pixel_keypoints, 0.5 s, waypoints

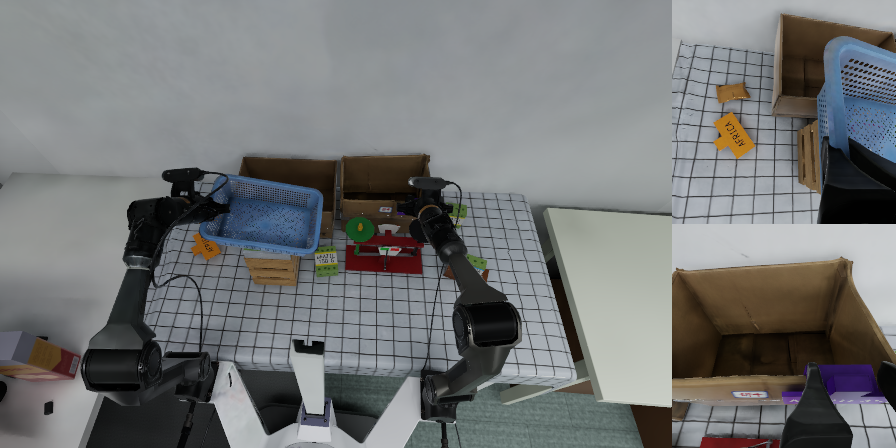R 233 -69 1020, 2 -36 93, 100 3 -1, 48. L -294 -39 880, 16 -9 98, 99 -4 -17, 5. Camera 1026, 2 -54 -84

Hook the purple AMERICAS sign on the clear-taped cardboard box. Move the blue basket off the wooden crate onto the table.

R593489472570467475597468476 L350480500382476501375476499
